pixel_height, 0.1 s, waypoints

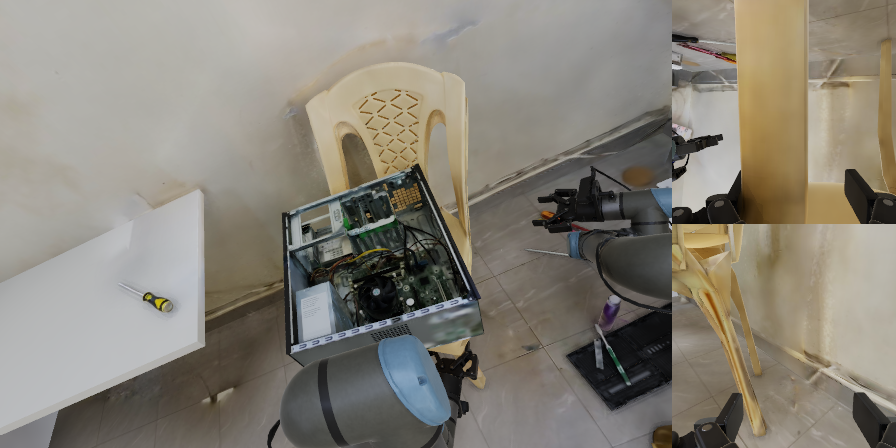R 270 1010 775, -85 28 44, 46 0 89, 88. L -51 1053 432, 30 17 94, -95 10 28, 77. Camera 1349, -27 71 65, 94 35 0

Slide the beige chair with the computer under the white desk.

R535212338500500500500 L450340298500499500499
